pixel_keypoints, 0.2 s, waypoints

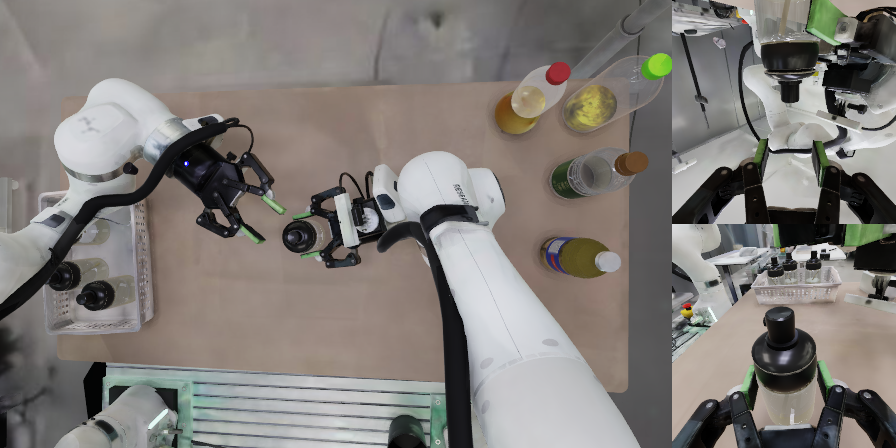R -62 23 770, -90 22 37, -22 -97 5, 63. L -106 -1 654, 78 62 -10, 61 -78 -13, 48. Camera 852, -14 -1 -99

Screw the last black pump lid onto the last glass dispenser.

R527496538471533536467501533 L376428460452477512424526518
